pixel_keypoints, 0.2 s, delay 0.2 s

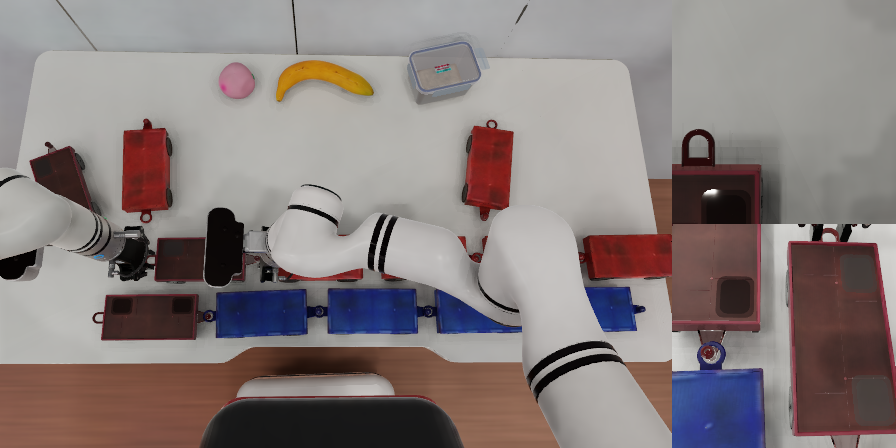R -120 57 812, -29 17 94, -1 -98 18, 21. L -320 60 820, 5 25 97, -2 -97 25, 18. Camera 858, 3 -26 -97

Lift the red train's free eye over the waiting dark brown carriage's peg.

R431537506420559508420541503 L277531500313545497311562503
